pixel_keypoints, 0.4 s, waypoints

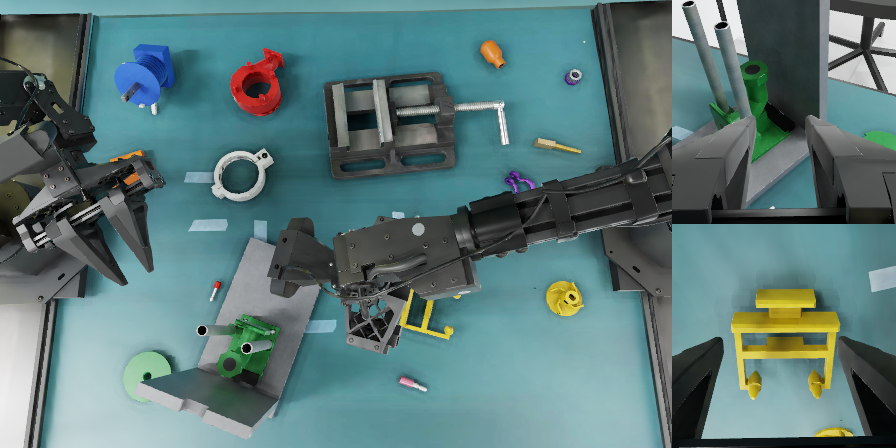R 73 93 596, 25 28 93, 26 -94 21, 63. L -227 51 505, 47 88 7, -88 47 -1, 28. Camera 673, -2 -23 -97

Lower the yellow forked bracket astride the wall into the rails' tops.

R544588601551653583565564582 L243425500277584500319550500
